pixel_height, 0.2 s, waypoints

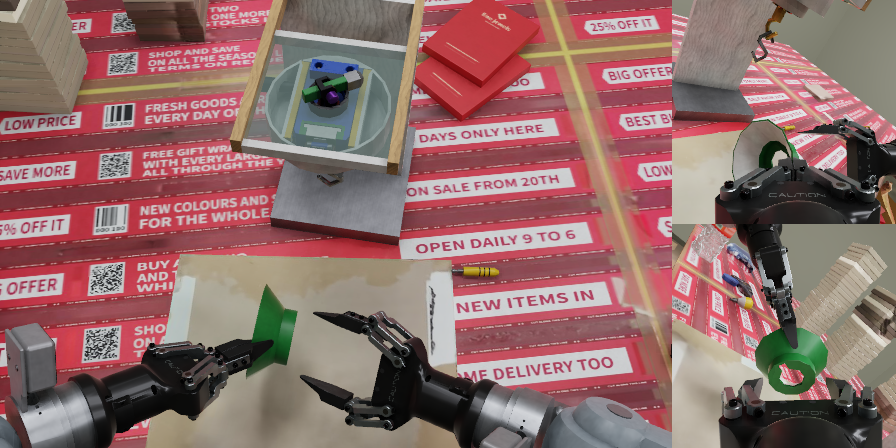R -23 725 283, -86 23 46, 21 -66 72, 71. L -72 704 277, 78 38 49, 62 -48 -62, 2. Camera 840, 0 86 51, 100 0 0

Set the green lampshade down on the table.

R313348116500500500499 L265341139501500500498
